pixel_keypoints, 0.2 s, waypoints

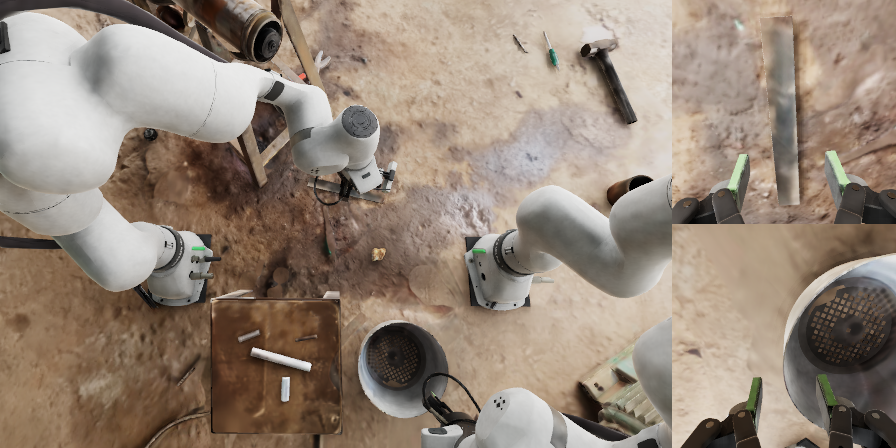R 241 422 694, 4 19 98, -74 -66 16, 53. L 35 -118 888, -3 20 98, -25 95 -20, 70. Camera 917, -1 -20 -98

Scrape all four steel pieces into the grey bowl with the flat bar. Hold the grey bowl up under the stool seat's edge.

R622807518615786516592755514 L511418509505459509511421506
